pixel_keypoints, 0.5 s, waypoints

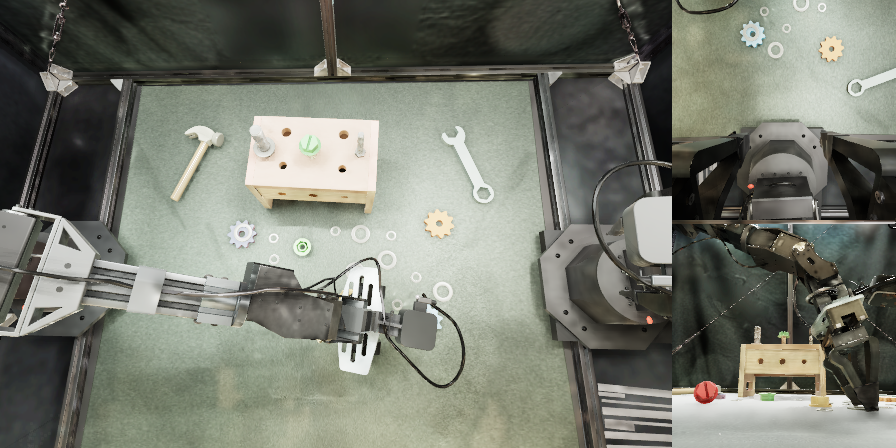R 308 41 374, -16 24 96, 2 -97 24, 58. L 68 160 609, 41 25 88, 13 -97 22, 48. Camera 645, -5 -25 -97

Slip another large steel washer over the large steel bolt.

R897526500793613500780505500 L513635504539620498537656508
